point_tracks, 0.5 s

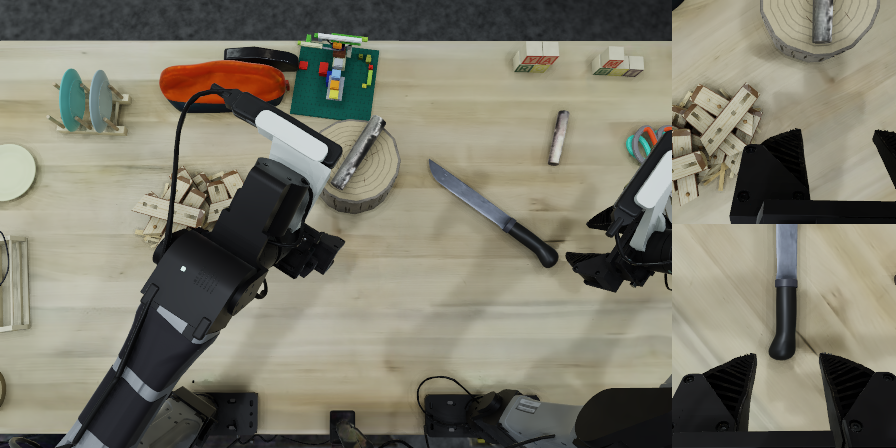R 388 22 734, -38 -11 92, 61 -78 16, 55. L -50 -6 661, 24 -20 95, 84 53 -10, 65. Camera 870, 0 -19 -98
0: (659.2, 250.2, 0.623)
1: (569.3, 256.5, 0.728)
2: (594.3, 219.2, 0.739)
10: (268.6, 239.1, 0.547)
11: (325.8, 235.4, 0.656)
12: (275.7, 203.9, 0.665)

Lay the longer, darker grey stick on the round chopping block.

0: (659.2, 250.2, 0.623)
1: (569.2, 256.7, 0.728)
2: (594.5, 219.0, 0.739)
10: (263.0, 243.9, 0.543)
11: (321.7, 239.7, 0.653)
12: (271.2, 207.9, 0.662)
